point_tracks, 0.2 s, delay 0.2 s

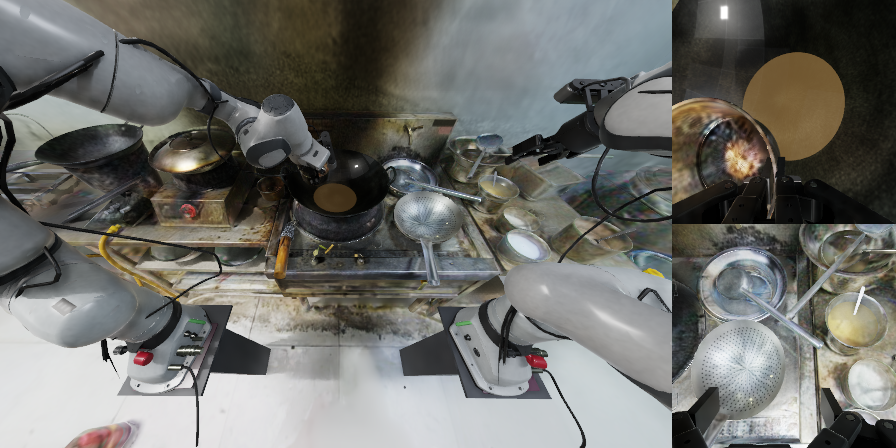R 523 -173 527, -1 15 99, 100 3 0, 88. L -75 -179 750, 16 25 96, 21 94 -28, 6. Camera 645, 0 -63 -77
0: (577.2, 135.9, 0.408)
1: (503.3, 161.6, 0.527)
2: (541.8, 162.8, 0.527)
10: (308.2, 162.2, 0.635)
11: (317.9, 181.9, 0.746)
12: (316.7, 176.3, 0.753)

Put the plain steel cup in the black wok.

10: (331.9, 172.2, 0.748)
11: (338.5, 186.5, 0.860)
12: (338.1, 182.5, 0.864)
